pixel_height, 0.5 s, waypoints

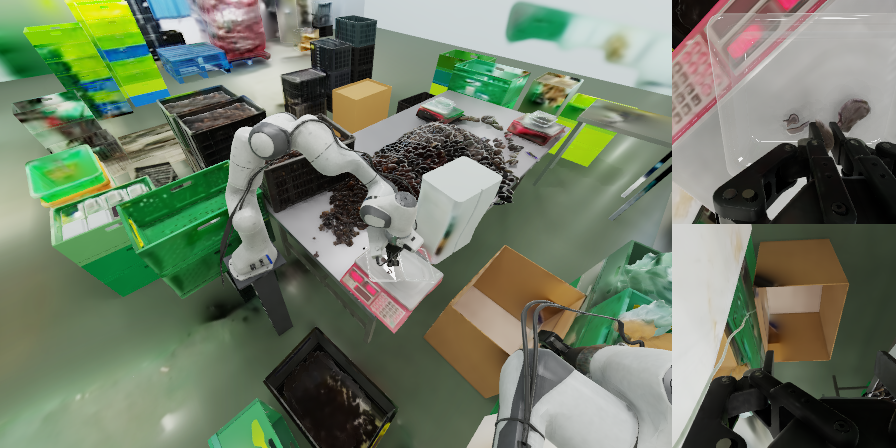R 491 595 138, 37 88 31, -60 -2 80, 87. L 216 850 560, 1 100 -1, -2 1 100, 13. Camera 994, 0 74 67, 100 0 0

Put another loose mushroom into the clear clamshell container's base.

R566363399500500500501 L389263143501500500501
